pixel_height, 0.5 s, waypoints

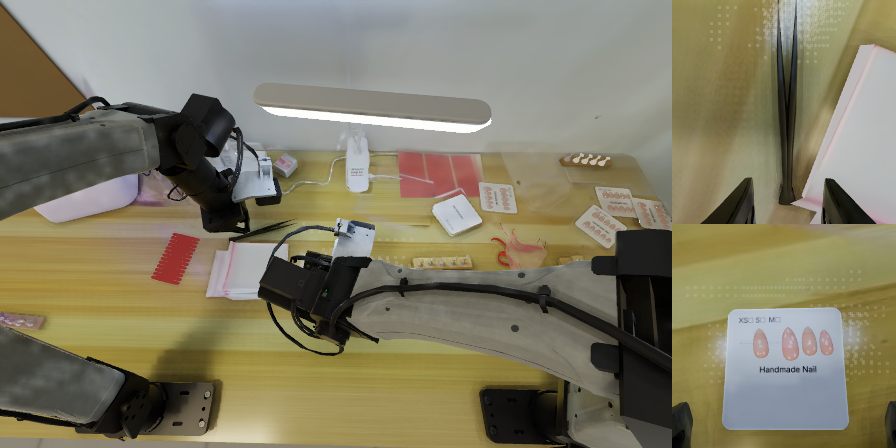R 18 522 185, 11 79 60, 98 2 -22, 94. L -183 495 271, 16 99 5, 33 -1 -95, 34. Camera 558, -1 88 47, 100 1 0

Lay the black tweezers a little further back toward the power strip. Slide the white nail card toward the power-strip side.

R348266042504500497499 L243219064500499500499
